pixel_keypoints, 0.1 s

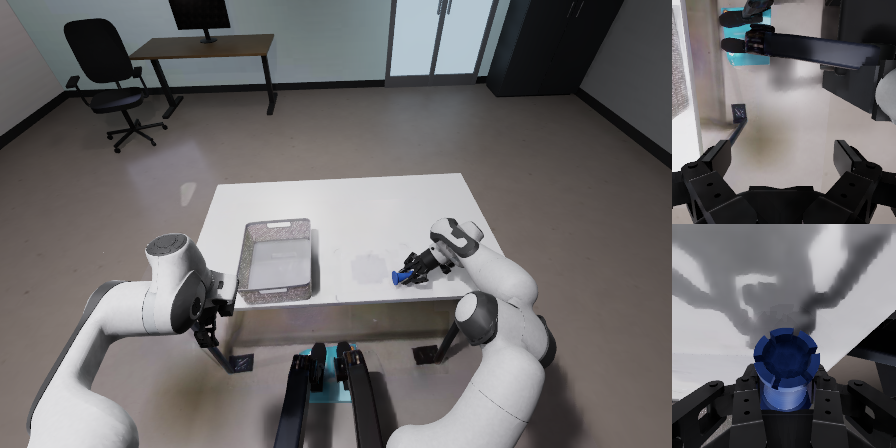R 267 208 1237, -69 59 42, 18 70 -69, 34. L -303 263 808, 2 70 72, 5 72 -70, 85. Camera 1075, -3 -70 -71

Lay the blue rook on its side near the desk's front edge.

R592555506566576495569583513
